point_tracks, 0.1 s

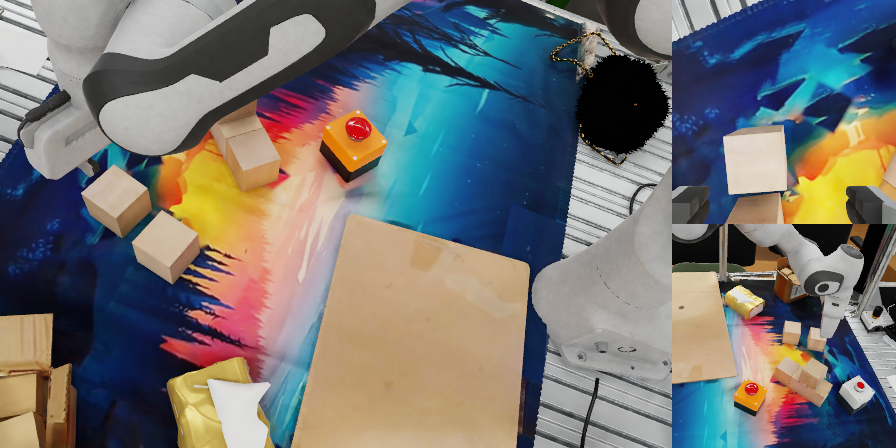R -263 -97 696, -18 49 86, 61 -63 48, 76. Camera 737, 17 -46 -87
0: (102.9, 74.1, 0.593)
1: (87.3, 167.0, 0.673)
2: (150.0, 122.9, 0.719)

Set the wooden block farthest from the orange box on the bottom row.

0: (82.5, 93.3, 0.593)
1: (72.2, 184.5, 0.674)
2: (132.8, 134.5, 0.720)
